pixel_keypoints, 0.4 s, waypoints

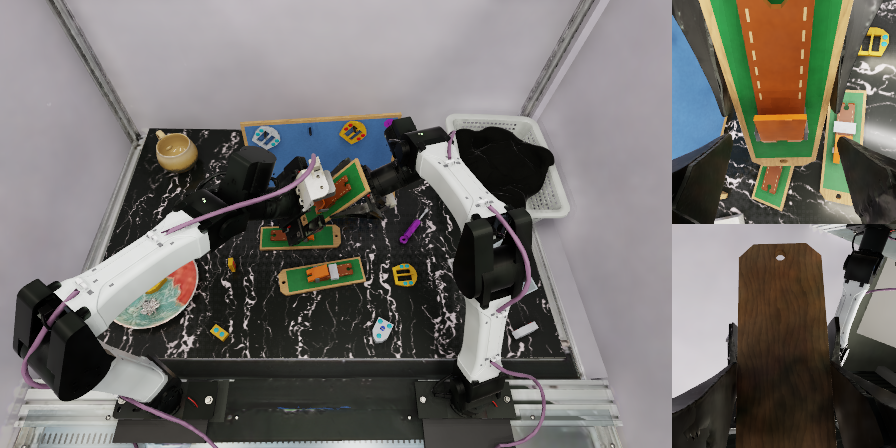R -8 -50 785, -87 40 28, 33 91 -24, 68. L -46 -33 787, 74 -8 67, 31 92 -23, 84. Camera 889, 2 -54 -84

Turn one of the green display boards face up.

R550425500490439498502489502 L427481509486510506471442507
